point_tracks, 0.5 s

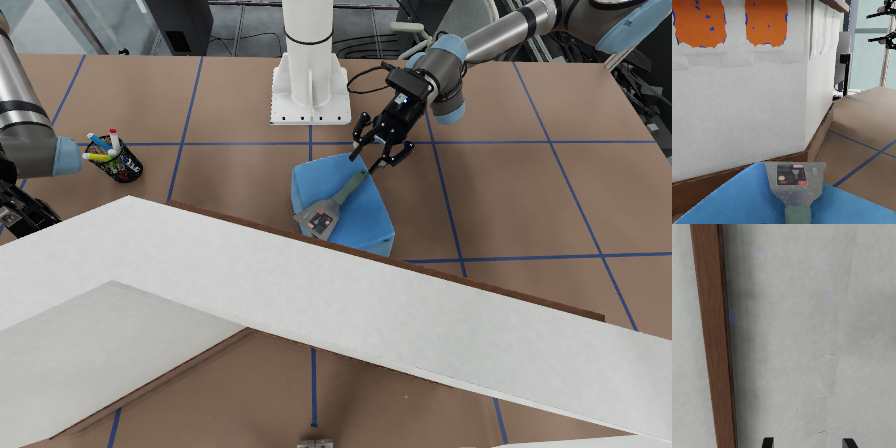R -381 16 365, 76 65 -5, -18 28 94, 51. L 58 -132 609, -62 78 -1, -76 -60 23, 51. Camera 703, 5 -42 -91
0: (-20.5, 176.8, 0.371)
1: (19.1, 228.9, 0.331)
2: (63.7, 241.9, 0.399)
10: (396.7, 120.3, 0.610)
11: (349.9, 154.5, 0.618)
12: (375.6, 172.6, 0.601)

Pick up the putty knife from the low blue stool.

0: (-14.2, 173.0, 0.375)
1: (26.0, 224.3, 0.336)
2: (68.7, 237.7, 0.403)
10: (397.8, 118.6, 0.607)
11: (350.7, 153.0, 0.614)
12: (376.6, 171.2, 0.598)
